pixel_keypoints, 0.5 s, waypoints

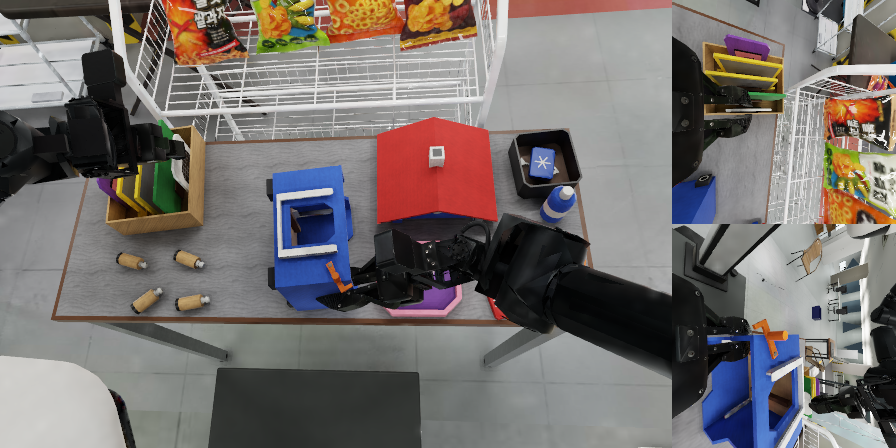R -21 116 775, -82 27 51, -7 -92 38, 6. L -294 -127 860, 7 -6 100, 99 -12 -8, 18. Camera 839, -12 -37 -92

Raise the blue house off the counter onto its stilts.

R551583500488615501487598498 L286397450343402452311403459
